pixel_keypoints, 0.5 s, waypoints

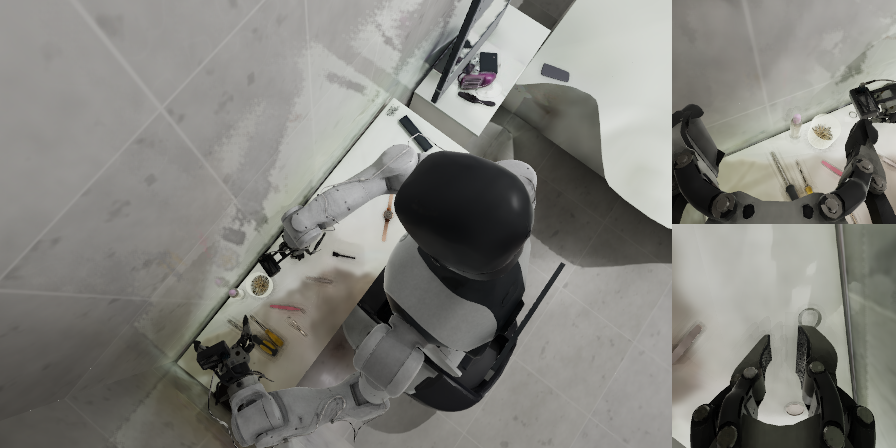R -148 91 1361, -23 36 91, -60 -79 16, 24. L -293 264 1068, -47 -76 45, 88 -46 14, 120. Camera 1383, 0 -22 -98

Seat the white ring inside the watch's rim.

R468527496456541495452534488
